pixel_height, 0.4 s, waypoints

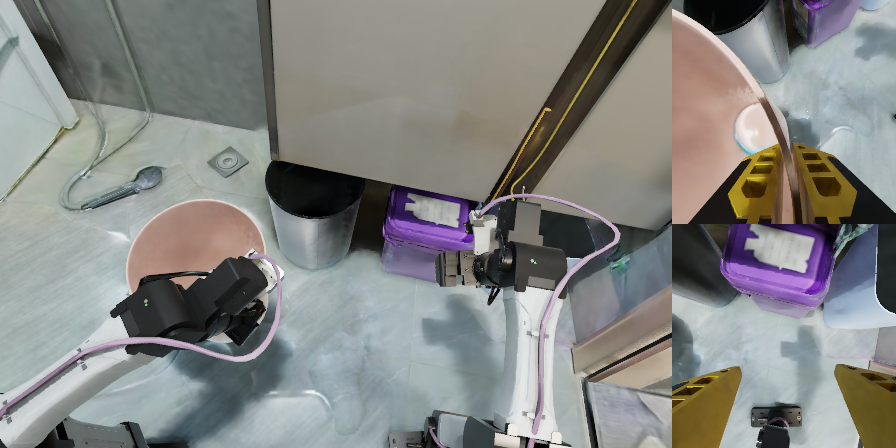R 302 700 396, -1 89 46, 100 -1 5, 94. L -111 697 316, 25 81 53, 77 17 -62, 8. Camera 1010, 5 82 58, 100 -6 0

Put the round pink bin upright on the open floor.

L161280300496443504492
